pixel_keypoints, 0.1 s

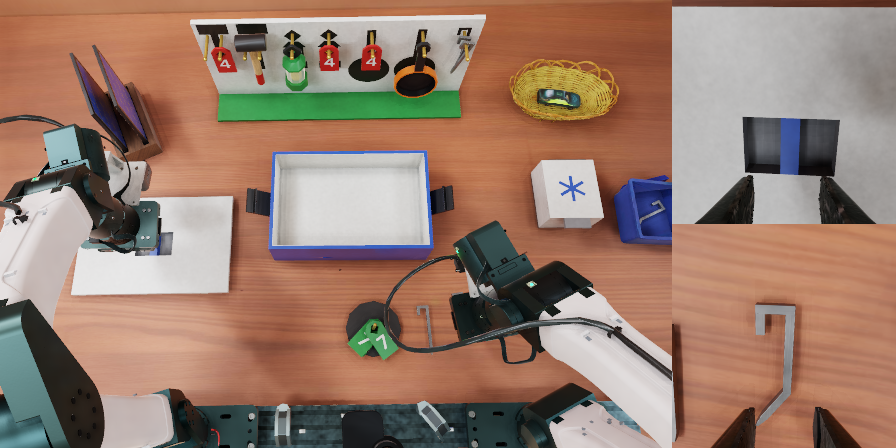R 208 143 749, -2 27 96, 98 -17 7, 30. L -299 16 764, -3 18 98, 100 -2 3, 33. Camera 795, -1 -32 -95

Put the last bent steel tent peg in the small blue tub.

R658616519619635516648628515 L275494500324515500292516500
